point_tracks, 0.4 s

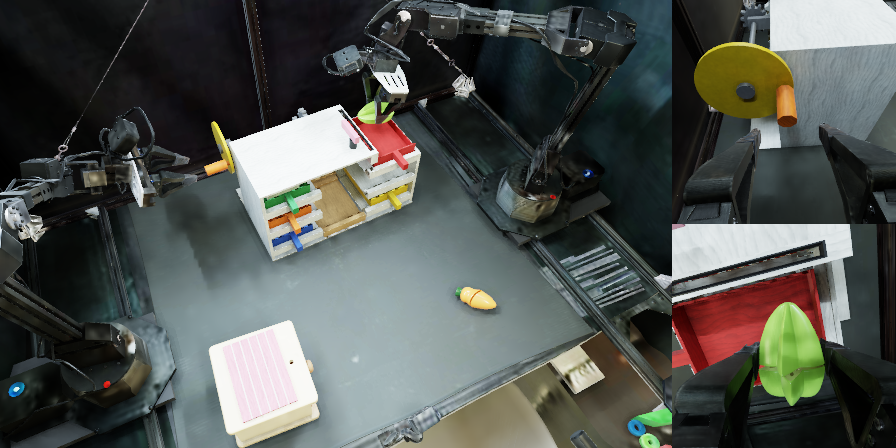R 84 -241 1018, -23 64 74, -25 -77 59, 44. L -296 -108 942, 83 -16 53, 47 72 -52, 48. Camera 889, 0 -59 -80
0: (392.4, 62.4, 0.929)
1: (379.4, 121.6, 0.999)
2: (370.6, 102.8, 1.037)
10: (122.9, 175.6, 0.878)
11: (192.8, 181.0, 0.924)
12: (182.4, 158.4, 0.959)

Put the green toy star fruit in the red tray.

0: (391.5, 73.8, 0.949)
1: (378.2, 130.1, 1.021)
2: (370.4, 112.6, 1.056)
10: (122.7, 175.5, 0.878)
11: (192.6, 181.0, 0.924)
12: (182.2, 158.4, 0.959)
